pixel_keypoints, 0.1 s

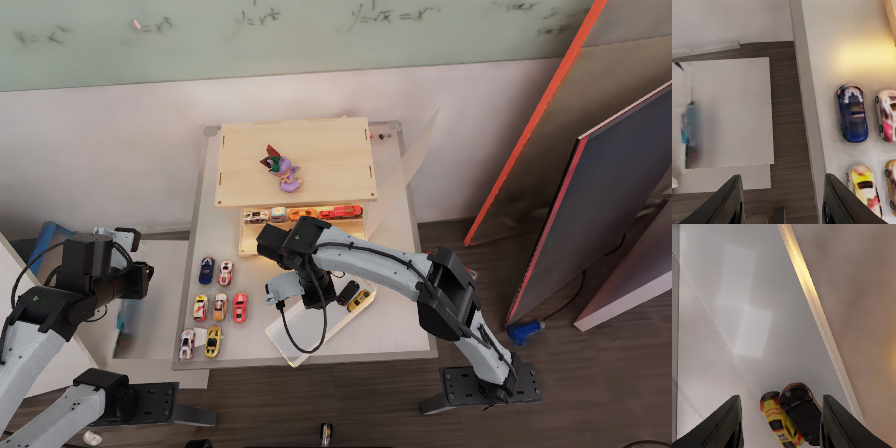R -39 160 885, 4 56 83, -30 -78 55, 40. L -409 97 845, 2 -12 99, 100 5 -2, 40. Camera 956, 1 -47 -88

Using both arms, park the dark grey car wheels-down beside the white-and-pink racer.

R495566500505613513487584500 L271593500320570500289568500
